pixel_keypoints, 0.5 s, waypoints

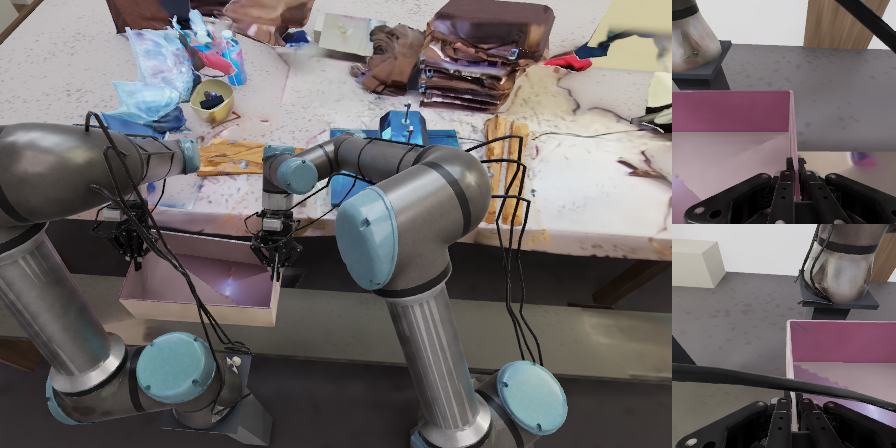R -151 130 1008, -6 97 23, -100 -7 1, 6. L -506 104 1015, -6 96 27, -100 -6 1, 6. Camera 1158, 1 -55 -84

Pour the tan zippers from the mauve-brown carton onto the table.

R440527525443594524435593524 L300512526301578524308579524
